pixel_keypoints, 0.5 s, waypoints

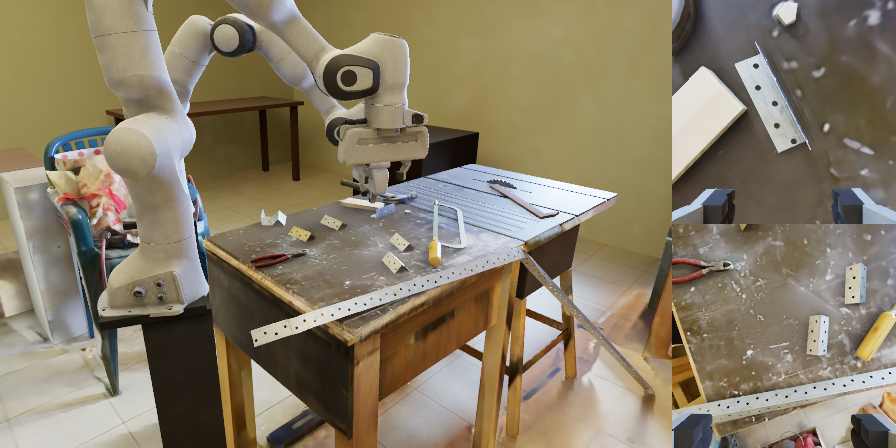R 101 -103 1019, -1 93 36, 93 -13 35, 76. L 101 -88 1480, -1 92 38, 32 37 -87, 54. Camera 521, 0 -93 -36

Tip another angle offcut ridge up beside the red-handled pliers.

R549347500525433499566427501 L550400512559460513539451506
